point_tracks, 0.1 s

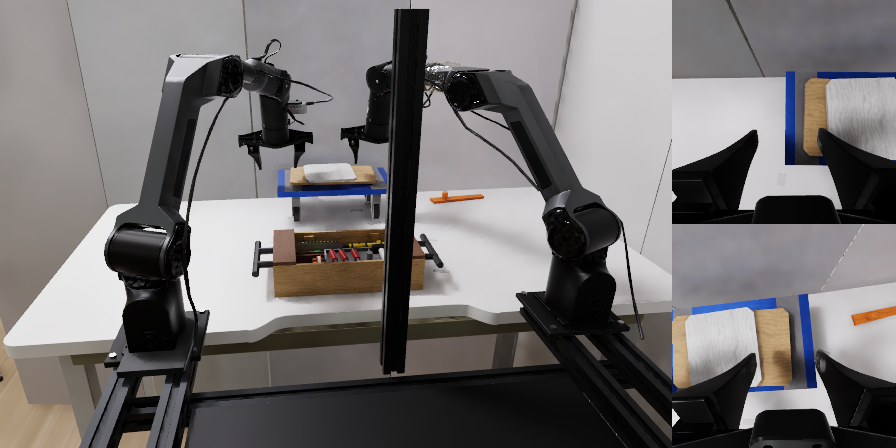R 88 -154 1189, -6 68 73, 100 4 5, 75. L -136 -143 1163, -4 64 77, 99 -6 10, 75. Camera 475, 0 -92 -40
0: (379.4, 117.2, 1.101)
1: (353.0, 158.3, 1.187)
2: (392.8, 160.1, 1.192)
10: (274.9, 121.6, 1.071)
11: (298.0, 161.6, 1.168)
12: (257.0, 163.4, 1.158)

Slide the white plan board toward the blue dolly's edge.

0: (380.4, 117.9, 1.110)
1: (354.0, 158.1, 1.197)
2: (393.6, 158.6, 1.205)
10: (277.3, 120.8, 1.077)
11: (299.5, 161.0, 1.174)
12: (258.5, 162.4, 1.163)
